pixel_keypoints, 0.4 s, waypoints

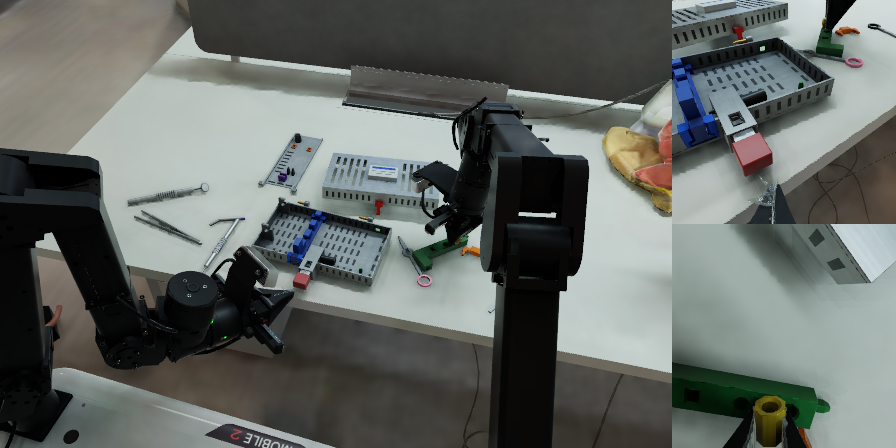R 203 20 924, -6 64 77, 79 -44 42, 14. L -76 111 835, 73 -21 65, 65 53 -55, 0. Camera 690, 0 -71 -70

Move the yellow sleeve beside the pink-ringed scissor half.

R639433486617512491626504485 L383646500455613500447601500
